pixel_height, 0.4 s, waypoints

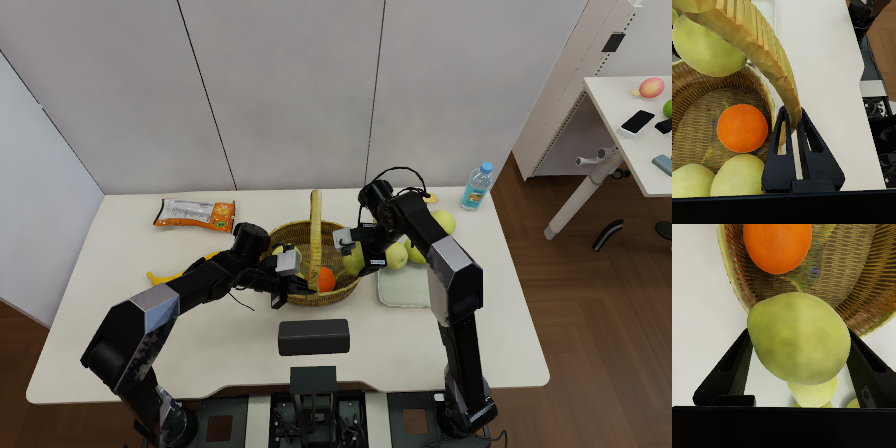R 63 819 466, -40 92 5, -16 -12 98, 77. L -46 789 370, 87 50 1, 1 0 -100, 8. Camera 941, 1 82 57, 100 -1 0

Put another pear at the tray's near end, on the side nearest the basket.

R393273109504474498474 L311289152500500500492
